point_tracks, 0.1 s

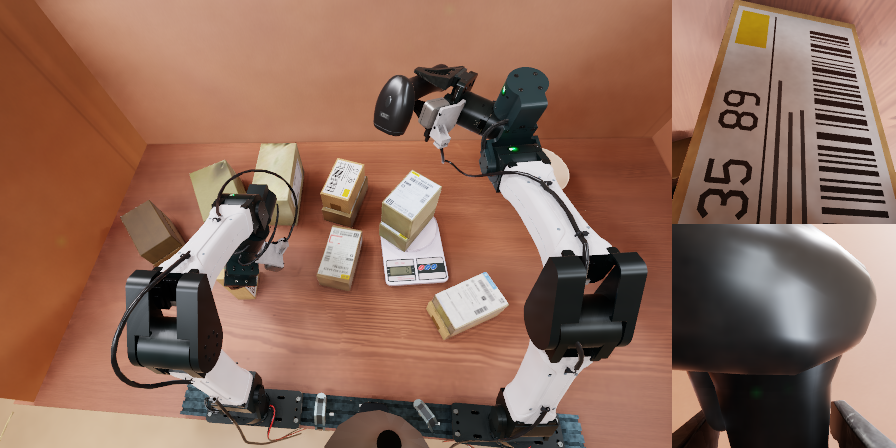R 148 -252 626, -80 -52 30, 13 -64 -75, 55. L -237 105 793, -43 51 75, 16 86 -49, 83. Camera 822, -9 -49 -86
0: (476.8, 114.3, 0.590)
1: (410.3, 105.4, 0.654)
2: (422.9, 66.9, 0.597)
10: (246.3, 245.4, 0.703)
11: (234.8, 290.3, 0.767)
12: (234.0, 249.5, 0.818)

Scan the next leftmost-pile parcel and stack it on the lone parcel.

0: (476.9, 114.1, 0.590)
1: (413.4, 95.9, 0.639)
2: (419.3, 77.6, 0.612)
10: (245.2, 246.8, 0.699)
11: (236.0, 287.3, 0.770)
12: (234.9, 256.3, 0.809)
